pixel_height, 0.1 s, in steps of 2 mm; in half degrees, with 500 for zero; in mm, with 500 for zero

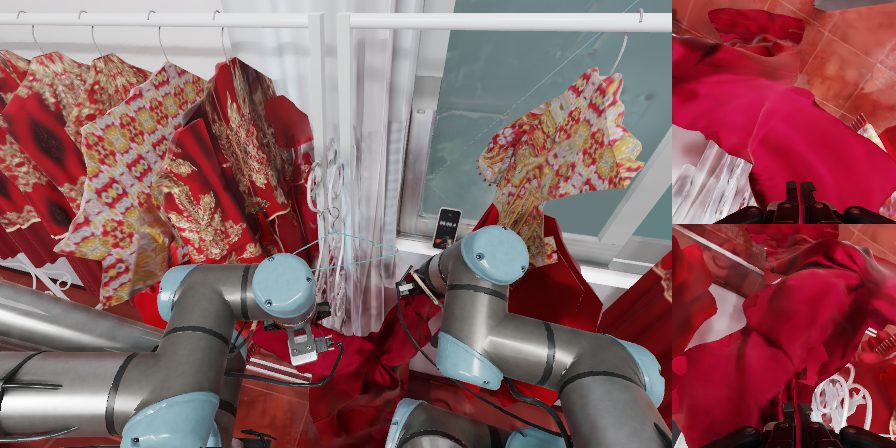R 148 566 432, -14 86 49, -97 -3 -22, 6. L -100 594 375, -8 91 40, -97 1 -23, 6. Camera 1853, -3 65 76, 100 4 0

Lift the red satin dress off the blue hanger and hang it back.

R405286643500502500494 L289317629502500498494
